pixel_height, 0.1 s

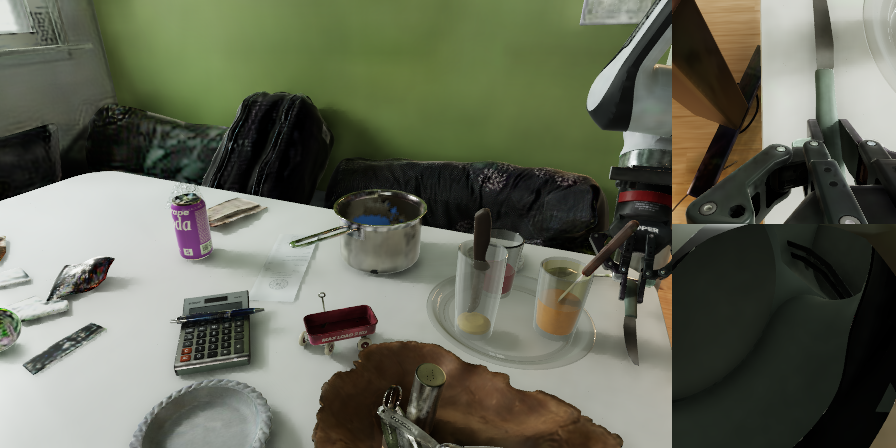R 436 395 554, -28 79 -55, -87 4 50, 19. Camera 428, -1 43 90, 100 3 0

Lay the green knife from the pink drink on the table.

R624296030498501506481
